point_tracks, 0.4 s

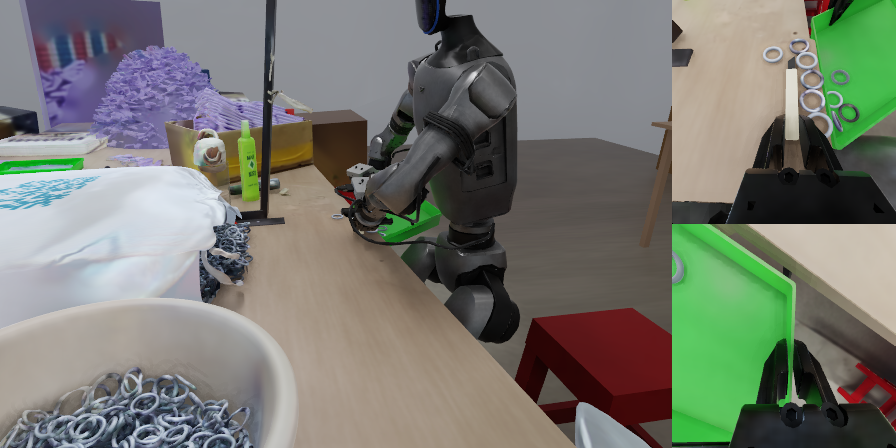R 85 -49 1309, -24 96 14, -71 -27 65, 5. L 53 9 1077, -19 35 92, 98 -5 22, 13. Camera 406, 0 -93 -36
0: (377.4, 163.6, 1.291)
1: (370.1, 207.2, 1.300)
2: (363.3, 205.0, 1.317)
10: (372.8, 207.9, 0.967)
11: (366.2, 227.7, 1.080)
12: (352.0, 228.4, 1.073)

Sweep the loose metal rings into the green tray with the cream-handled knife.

0: (377.4, 163.6, 1.292)
1: (369.4, 207.0, 1.302)
2: (364.0, 205.2, 1.315)
10: (381.8, 204.9, 0.987)
11: (374.2, 224.7, 1.100)
12: (365.8, 225.2, 1.097)
